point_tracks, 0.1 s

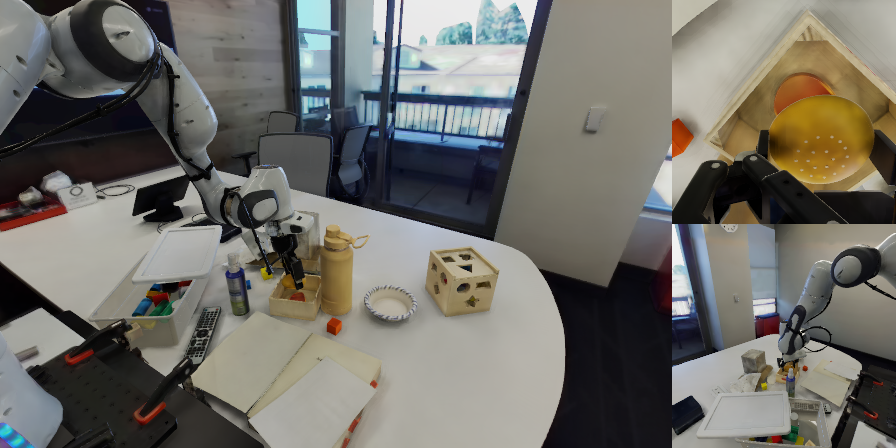R -121 167 948, 14 90 41, -47 -30 83, 74. Camera 643, -1 -90 -44
0: (285.9, 245.2, 0.899)
1: (300.4, 289.0, 0.908)
2: (288.7, 274.4, 0.987)

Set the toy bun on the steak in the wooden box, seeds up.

0: (285.9, 245.2, 0.899)
1: (298.8, 287.0, 0.918)
2: (290.0, 276.0, 0.977)
